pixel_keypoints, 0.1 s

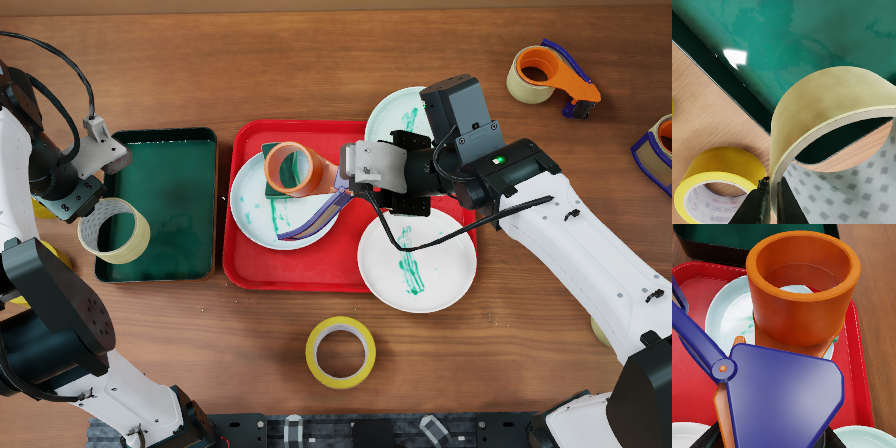R 37 -58 757, -68 3 73, 2 -100 6, 37. L -353 -22 796, 1 38 93, 79 56 -23, 5. Camera 890, -2 -33 -94

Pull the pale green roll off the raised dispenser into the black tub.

R599423500527447502527424499 L214422513258491509249478509
